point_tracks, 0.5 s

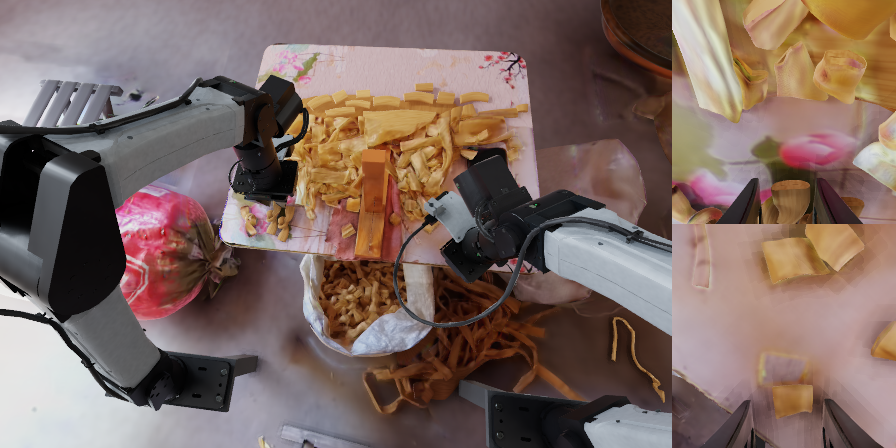R 216 53 603, -4 22 97, 77 -61 17, 34. L -115 -45 645, 4 42 91, 99 8 -8, 27. Camera 611, -5 -33 -94
0: (490.5, 242.9, 0.486)
1: (446.7, 263.7, 0.598)
2: (468.5, 244.5, 0.607)
10: (260.7, 163.7, 0.537)
11: (287.9, 201.4, 0.644)
12: (263.5, 199.6, 0.647)

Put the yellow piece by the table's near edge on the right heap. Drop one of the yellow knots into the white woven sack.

0: (488.7, 239.6, 0.488)
1: (444.9, 260.3, 0.600)
2: (466.6, 241.3, 0.609)
10: (261.5, 164.3, 0.541)
11: (288.1, 201.8, 0.647)
12: (264.2, 200.0, 0.651)
